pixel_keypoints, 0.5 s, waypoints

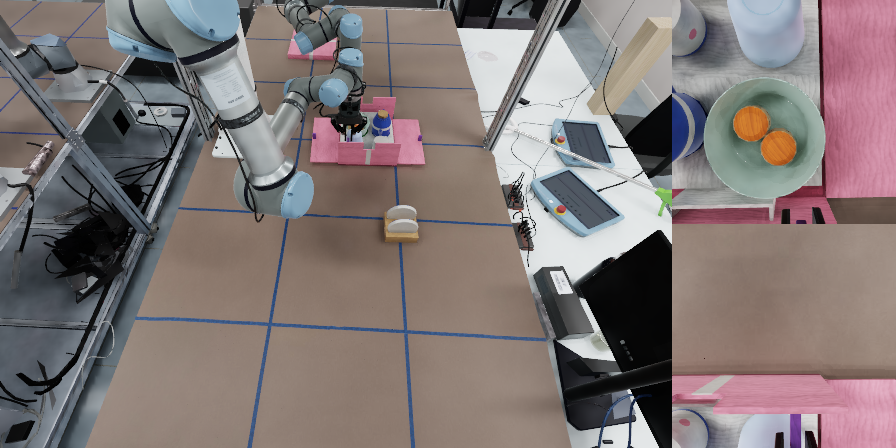R 47 -328 1296, 0 57 82, -100 -2 2, 19. L 53 -505 1418, 0 56 83, -100 -2 1, 20. Camera 1004, 0 -56 -83

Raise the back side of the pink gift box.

R516319479521360481508361480 L513261485503302486520302486
